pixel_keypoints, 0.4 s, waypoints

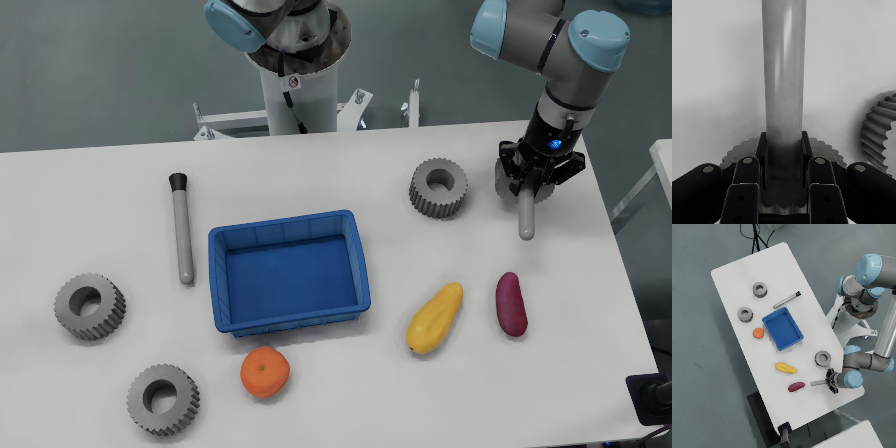R 319 -60 1014, -5 60 80, -98 -17 7, 25. Camera 966, 1 -45 -89

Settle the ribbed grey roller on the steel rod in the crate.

R722370458701435474688432471
